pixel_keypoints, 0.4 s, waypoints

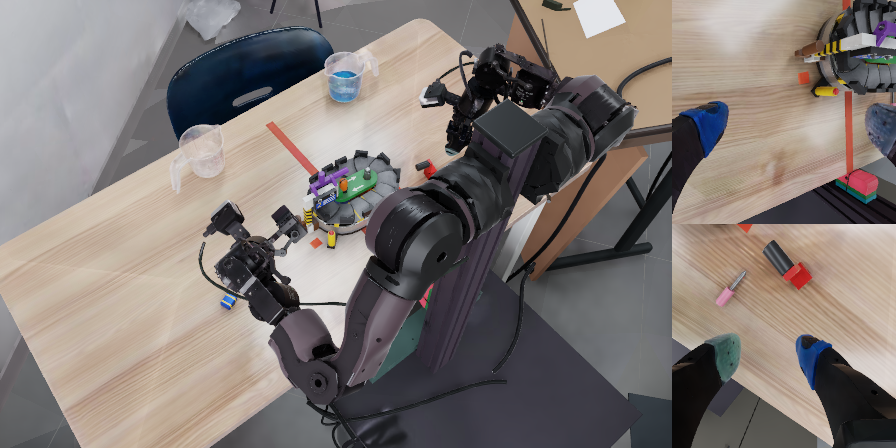R 235 -158 1264, -24 62 75, 29 -69 66, 37. L -118 31 1107, 10 -15 98, 75 -64 -18, 92. Camera 1105, 0 -53 -85

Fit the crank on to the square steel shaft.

R626316503610395509610370504 L413568482457513480411578486
